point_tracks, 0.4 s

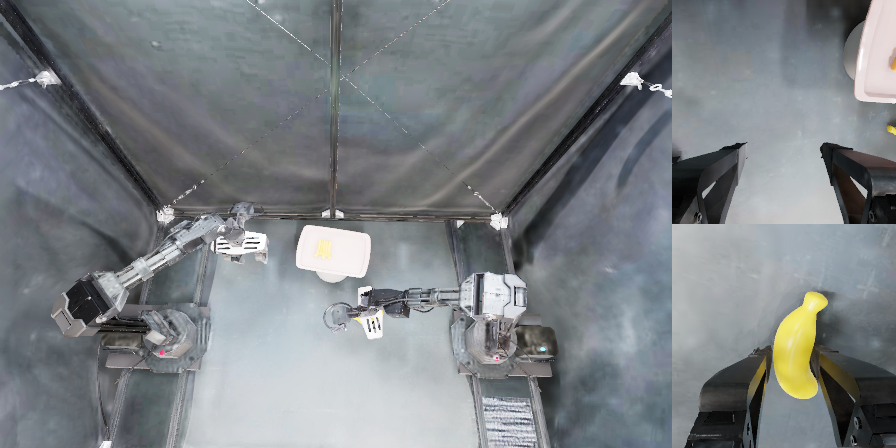R 105 299 1230, -2 45 89, -16 -88 44, 28. L -235 103 1118, 20 46 86, 98 -4 -21, 62. Camera 1250, 2 -45 -89
0: (373.3, 309.7, 1.123)
1: (371.0, 326.9, 1.219)
2: (368.0, 311.9, 1.240)
10: (235.7, 242.5, 1.014)
11: (267.1, 259.9, 1.109)
12: (240.2, 260.5, 1.126)

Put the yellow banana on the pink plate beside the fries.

0: (373.1, 307.2, 1.102)
1: (369.9, 322.2, 1.203)
2: (367.2, 312.0, 1.216)
10: (235.7, 242.5, 1.014)
11: (267.1, 260.0, 1.109)
12: (240.0, 260.6, 1.127)
